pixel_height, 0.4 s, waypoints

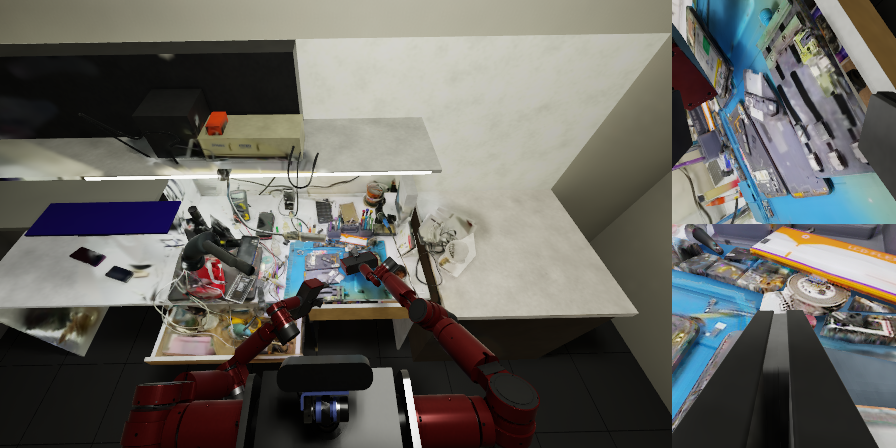R 64 1155 771, -28 52 80, 95 2 32, 0. L -74 1090 535, 48 69 54, -46 72 -52, 78. Camera 1186, -1 77 64, 100 1 0

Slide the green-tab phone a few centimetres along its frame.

R352257034501499498500 L320294096
